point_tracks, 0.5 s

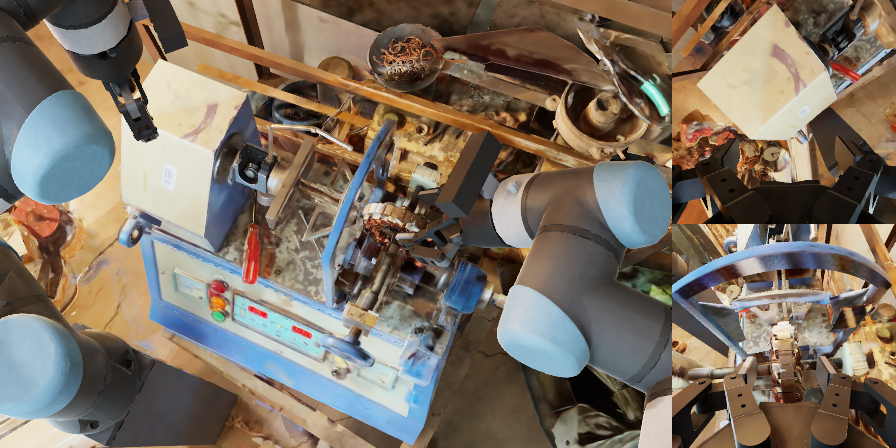R 104 -7 779, -53 4 84, 47 -81 34, 55. L -243 -145 758, -3 34 94, 43 86 -29, 85. Camera 971, -1 -33 -94
0: (491.0, 213.3, 0.677)
1: (406.3, 243.5, 0.766)
2: (432.2, 194.7, 0.792)
10: (104.3, 44.5, 0.645)
11: (150.9, 139.8, 0.742)
12: (122.1, 70.7, 0.773)

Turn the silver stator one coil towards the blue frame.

0: (451.9, 180.6, 0.644)
1: (406.8, 239.2, 0.747)
2: (430.4, 186.5, 0.770)
